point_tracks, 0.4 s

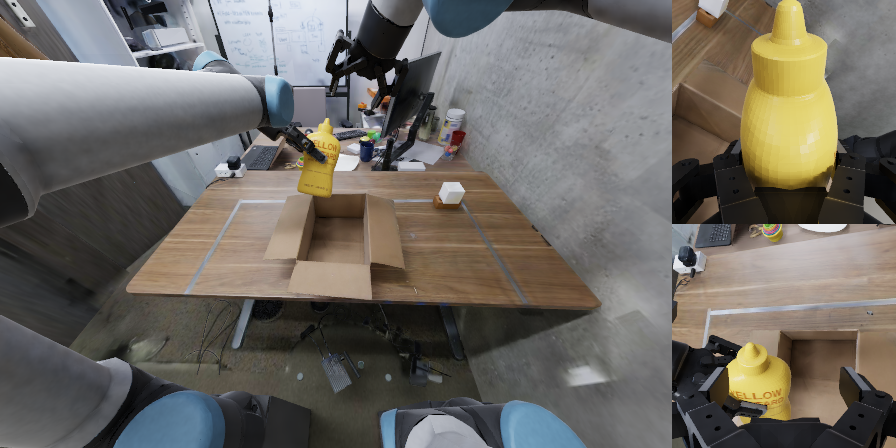R 39 -271 437, -29 28 92, 95 18 25, 85. L -43 -169 522, 78 55 30, 19 24 -95, 54. Camera 615, -2 -69 -72
0: (381.8, 34.7, 0.328)
1: (330.8, 89.5, 0.425)
2: (376.2, 105.7, 0.450)
10: (278.6, 125.7, 0.486)
11: (320.8, 157.1, 0.487)
12: (317.6, 158.9, 0.557)

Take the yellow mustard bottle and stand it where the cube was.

0: (381.8, 34.6, 0.328)
1: (330.8, 89.5, 0.425)
2: (376.2, 105.7, 0.450)
10: (230.7, 163.7, 0.539)
11: (271.6, 188.9, 0.561)
12: (273.4, 186.2, 0.592)
